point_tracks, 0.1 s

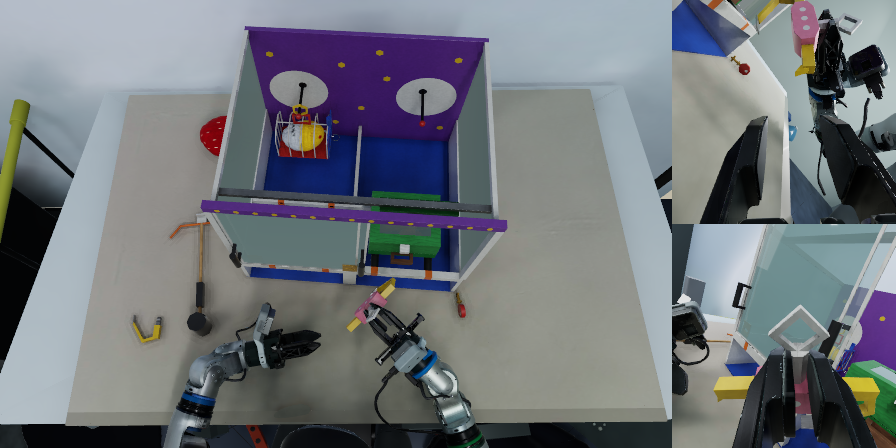R 65 158 871, -71 -70 5, 69 -71 -10, 13. L -41 224 929, 98 -19 0, 4 21 -98, 36. Camera 1044, -1 -39 -92
0: (420.1, 359.5, 0.865)
1: (365.6, 318.0, 0.872)
2: (378.4, 305.4, 0.869)
10: (253.3, 352.8, 0.929)
11: (314.7, 347.5, 0.902)
12: (314.8, 334.4, 0.957)

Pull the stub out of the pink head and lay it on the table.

0: (414.2, 359.9, 0.877)
1: (359.1, 322.3, 0.878)
2: (366.0, 314.1, 0.876)
10: (254.4, 352.9, 0.929)
11: (315.7, 348.1, 0.900)
12: (316.2, 335.3, 0.954)
